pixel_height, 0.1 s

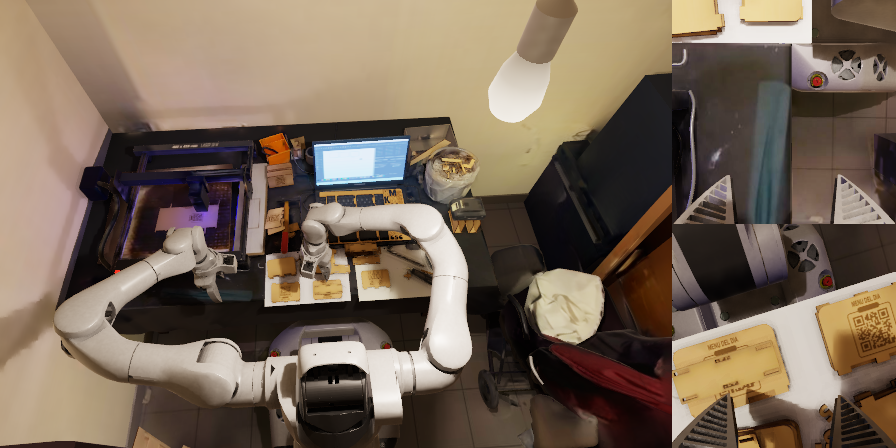R -75 1341 601, -5 100 -5, -97 -4 25, 78. L -389 1289 529, 1 100 0, 7 0 -100, 76. Camera 1399, 0 86 52, 100 0 0

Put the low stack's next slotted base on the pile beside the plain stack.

R323271061496535504494 L219288110500500500499
